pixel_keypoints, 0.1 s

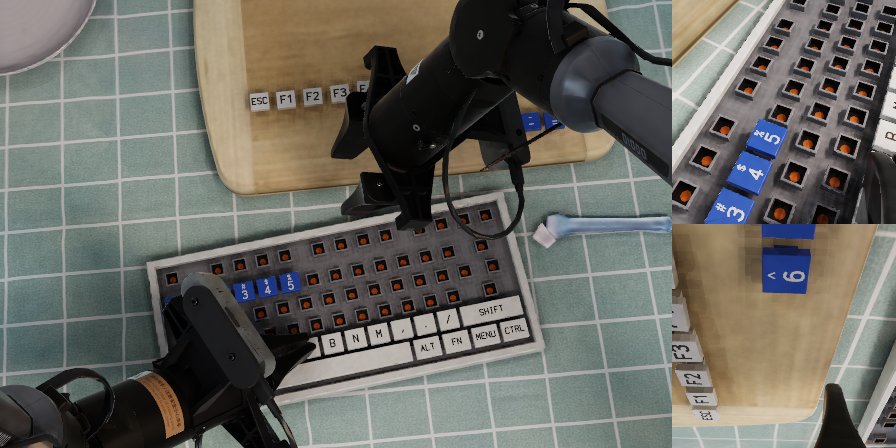R 15 -37 871, -46 38 80, 16 93 -34, 43. L -32 98 856, 69 -25 68, 56 78 -28, 0. Camera 872, -3 -33 -94

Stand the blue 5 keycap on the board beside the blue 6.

R531457480451497482466615479 L338772504463709506449678506
